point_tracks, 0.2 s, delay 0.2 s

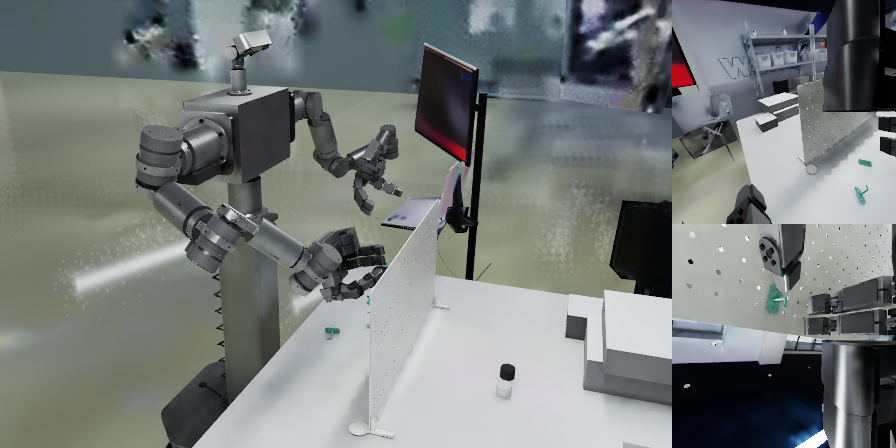R 114 108 1739, 97 -7 -21, -7 82 -57, 36, tips -108 -49 144, -116 -85 144, -93 -103 144, -51 -80 42, -35 -101 42. L 196 -115 2286, 87 47 -16, -19 2 -98, 168, tips -105 4 160, -204 187 112, -182 211 113, -47 84 41, -29 104 40. Camera 1015, 0 -94 -34
0: (335.1, 267.2, 1.764)
1: (379.7, 255.8, 1.755)
2: (379.1, 273.9, 1.723)
3: (-0.108, -0.049, 0.144)
4: (-0.116, -0.085, 0.144)
5: (-0.093, -0.103, 0.144)
6: (-0.051, -0.080, 0.042)
7: (-0.035, -0.101, 0.042)
10: (362.3, 175.0, 2.305)
11: (389.5, 190.0, 2.194)
12: (395.3, 191.6, 2.378)
13: (-0.105, 0.004, 0.160)
14: (-0.204, 0.187, 0.112)
15: (-0.182, 0.211, 0.113)
16: (-0.047, 0.084, 0.041)
17: (-0.029, 0.104, 0.040)

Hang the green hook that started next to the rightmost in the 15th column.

0: (326.9, 266.3, 1.772)
1: (371.3, 255.2, 1.761)
2: (370.4, 272.7, 1.731)
7: (-0.035, -0.101, 0.041)
16: (-0.047, 0.084, 0.040)
17: (-0.029, 0.104, 0.039)
